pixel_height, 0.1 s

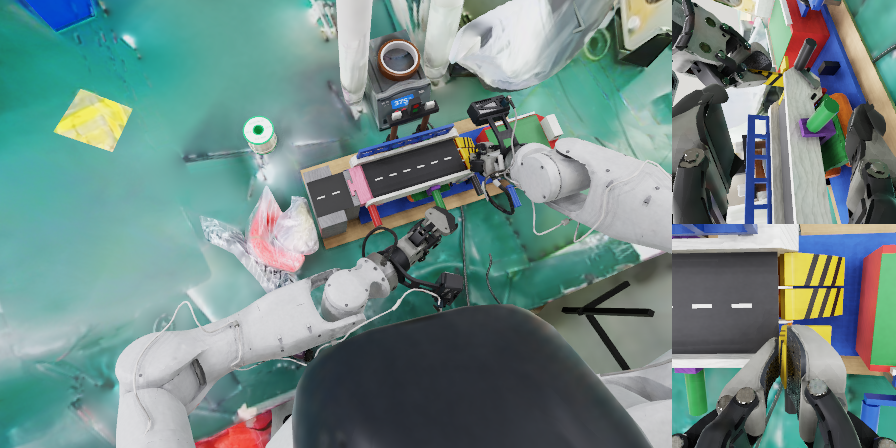R 284 905 344, -27 85 44, 94 13 32, 4. L 203 886 192, 78 28 57, -9 94 -34, 69. Camera 1044, 0 98 22, 100 0 0

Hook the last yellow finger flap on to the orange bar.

R474158134500500501496 L441228158500500500501
